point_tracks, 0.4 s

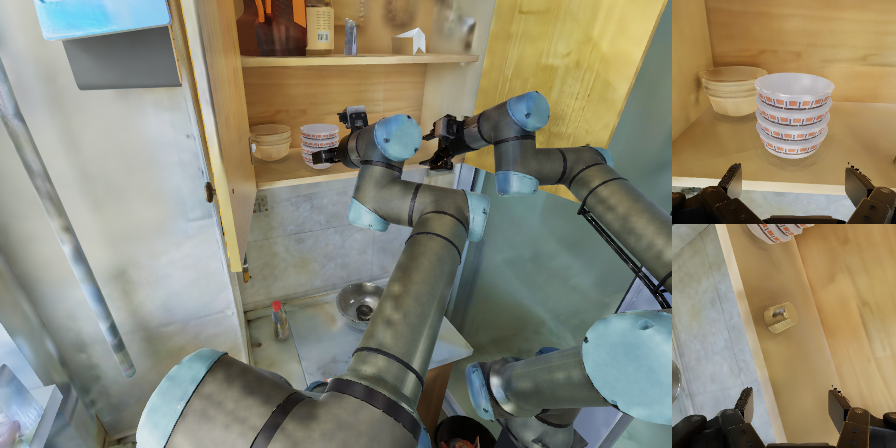R 248 -203 903, -41 3 91, 10 -99 8, 66. L -1 -169 819, -34 -10 94, 93 -20 31, 87. Camera 1055, 0 -87 -49
0: (457.9, 139.4, 0.793)
1: (424.2, 166.1, 0.899)
2: (426.5, 135.8, 0.906)
10: (354.0, 151.6, 0.707)
11: (354.8, 154.0, 0.836)
12: (315.4, 159.7, 0.802)

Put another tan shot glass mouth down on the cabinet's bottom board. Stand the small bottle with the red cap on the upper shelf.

0: (456.7, 148.9, 0.804)
1: (424.7, 175.4, 0.910)
2: (424.5, 145.3, 0.916)
10: (353.4, 163.0, 0.720)
11: (352.8, 163.6, 0.849)
12: (314.4, 170.1, 0.813)
